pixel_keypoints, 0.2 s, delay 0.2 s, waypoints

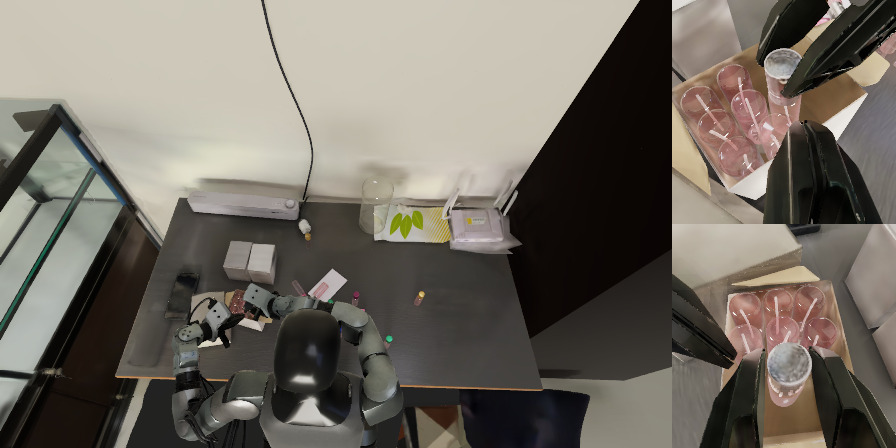R -252 238 1047, -77 9 63, 34 -78 53, 22. L -277 272 1036, 66 -14 74, 62 67 -42, 0. Camera 1103, 1 -56 -83

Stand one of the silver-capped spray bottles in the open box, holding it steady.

R442625508412630509417615504 L368662501408645502403637502
